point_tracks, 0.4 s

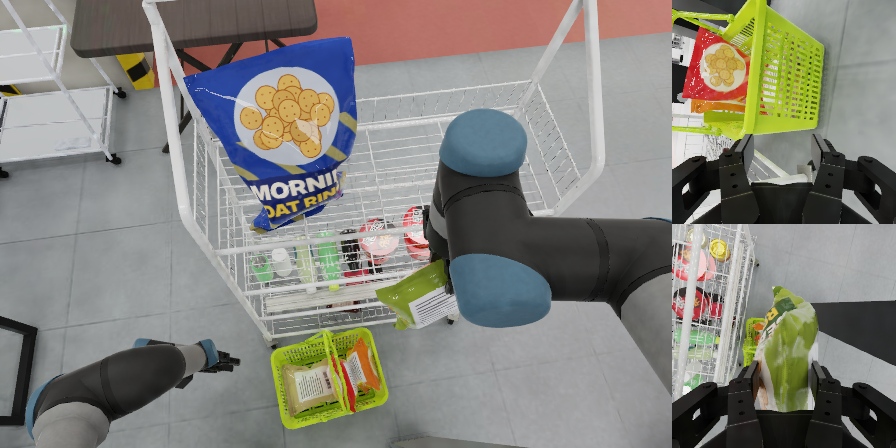R 164 71 649, 9 52 85, 34 79 -51, 42. L -336 455 1388, 84 29 45, -54 55 64, 50. Camera 1651, 1 -42 -91
0: (456.8, 231.2, 0.546)
1: (435.3, 254.1, 0.665)
2: (454.7, 289.2, 0.633)
10: (195.0, 359.4, 1.333)
11: (227.8, 368.7, 1.410)
12: (236.1, 361.2, 1.365)

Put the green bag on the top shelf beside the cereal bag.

0: (469.9, 213.7, 0.529)
1: (446.0, 239.6, 0.647)
2: (463.5, 276.1, 0.615)
10: (195.0, 359.5, 1.333)
11: (227.8, 368.7, 1.410)
12: (236.0, 361.2, 1.366)
